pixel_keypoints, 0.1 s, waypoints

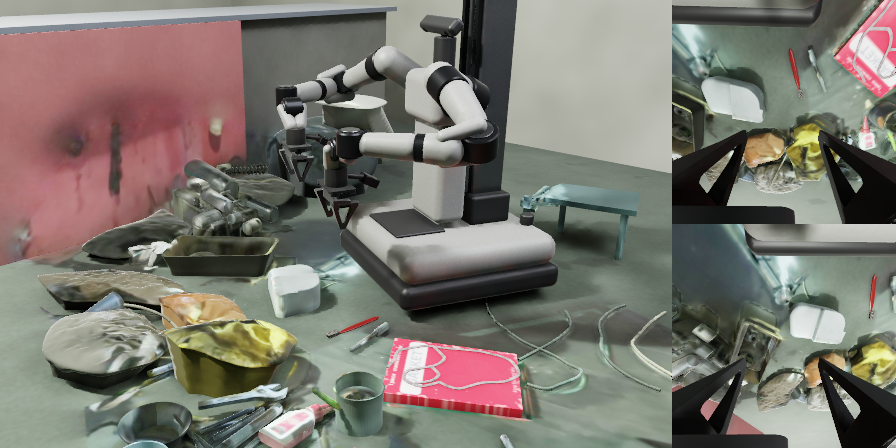R -114 -145 2011, 1 95 31, 34 29 -89, 89. L 0 -14 1723, 0 93 37, 37 35 -86, 85. Camera 876, 0 -94 -34

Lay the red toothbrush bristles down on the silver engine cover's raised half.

L503452504510530509497510499
